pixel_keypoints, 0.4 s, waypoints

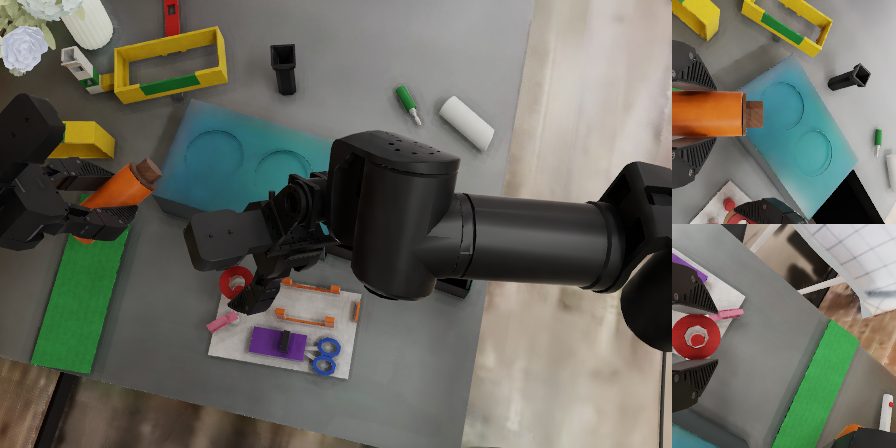R -126 73 825, -47 42 78, -35 -90 28, 43. L -261 -30 780, 34 -6 94, 60 78 -17, 43. Camera 901, 0 -31 -95

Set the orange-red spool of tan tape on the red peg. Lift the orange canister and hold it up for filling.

R434534542403615539392561535 L197461498288481499265432496
